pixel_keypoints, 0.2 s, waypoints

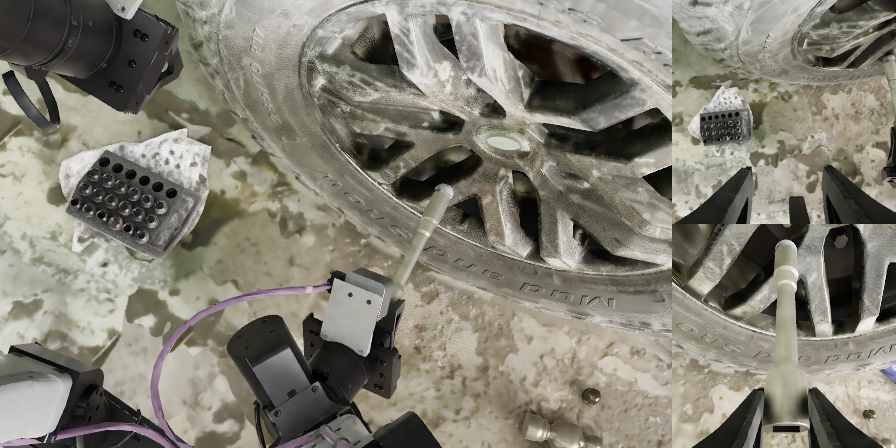R 54 89 818, 51 -54 67, 86 31 -40, 21. L -146 -131 592, 26 -5 96, 84 51 -20, 35. Camera 1138, 0 -36 -93

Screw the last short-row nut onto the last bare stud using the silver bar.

R495738501542620496559630506 L223199503347270501288218503
